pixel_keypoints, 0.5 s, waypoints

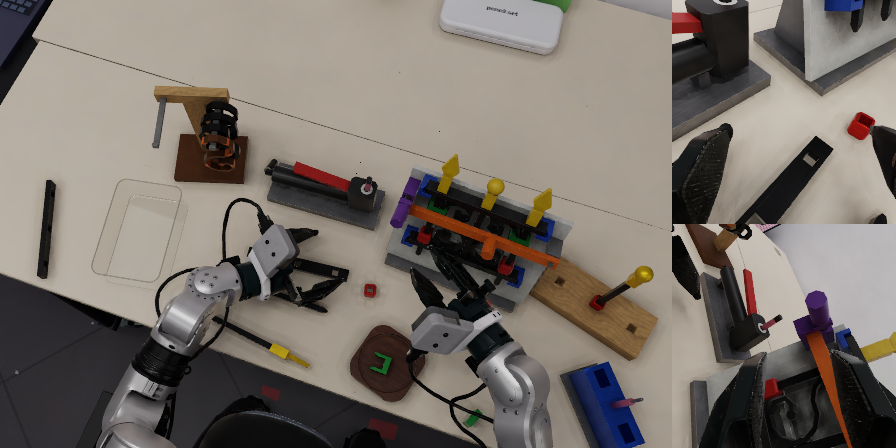R 111 50 784, -55 -73 42, 46 -68 -57, 38. L -19 49 915, 86 -24 45, 44 78 -44, 82. Camera 922, 0 -36 -93

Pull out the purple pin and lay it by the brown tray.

R661636480583553493595507474
